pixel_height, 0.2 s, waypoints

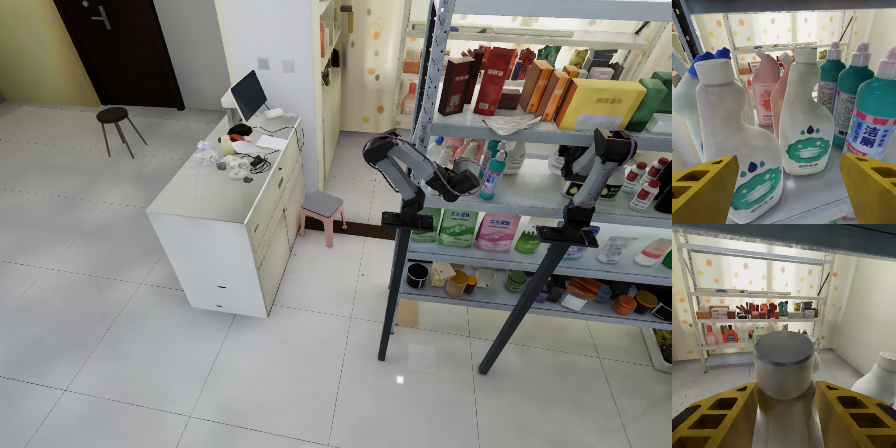R 1029 834 1396, 40 -6 92, 91 -8 -40, 39. L 488 853 1200, 39 9 92, 92 2 -39, 72. Camera 1031, 0 69 72, 100 0 0

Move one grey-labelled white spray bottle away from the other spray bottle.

R571144188496498504475 L458172177500500500501
